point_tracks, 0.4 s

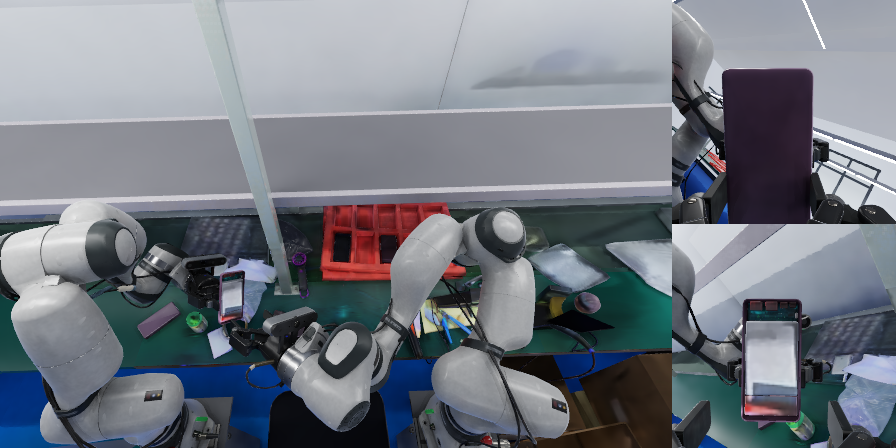R -214 229 781, -71 -31 63, 68 -5 73, 89. L -275 207 830, 73 16 -67, -68 5 -73, 64. Camera 1104, -1 -62 -78
0: (277.2, 345.0, 0.705)
1: (227.5, 324.0, 0.741)
2: (266.9, 312.2, 0.821)
10: (209.0, 290.2, 0.911)
11: (214.6, 307.8, 0.799)
12: (244.7, 300.2, 0.861)

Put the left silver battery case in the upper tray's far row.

0: (275.6, 344.9, 0.705)
1: (226.2, 323.1, 0.741)
2: (265.8, 311.4, 0.820)
10: (208.8, 289.9, 0.910)
11: (221.9, 305.7, 0.813)
12: (237.9, 301.6, 0.846)
